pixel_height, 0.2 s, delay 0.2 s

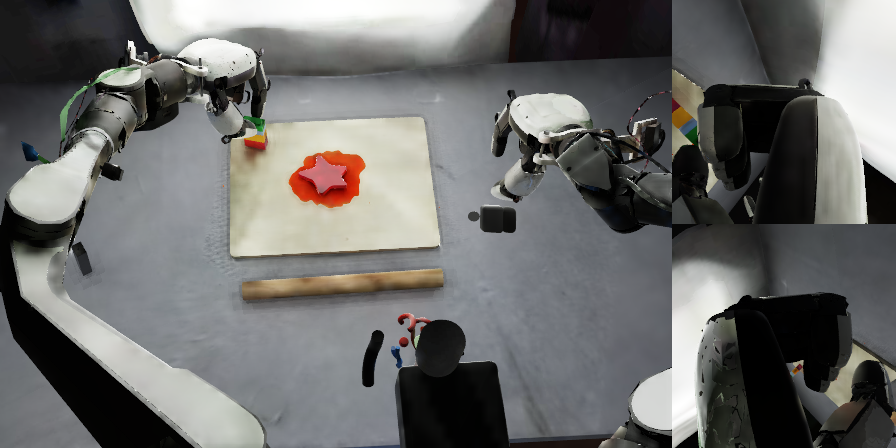R 229 922 553, -74 67 4, -7 -1 -100, 45, tips 43 107 70, 44 38 76, 27 74 5, 42 71 -8, 54 69 -23. L -120 944 642, 34 92 -19, 29 9 95, 14, tips 4 -86 78, 2 -44 79, 20 -69 19, 39 -66 14, 58 -65 9. Camera 1013, 0 89 45, 100 0 0

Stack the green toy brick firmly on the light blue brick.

R501167090500500500504t500500500i500500500 L251118077500499501532t498486503i499507502l500500500
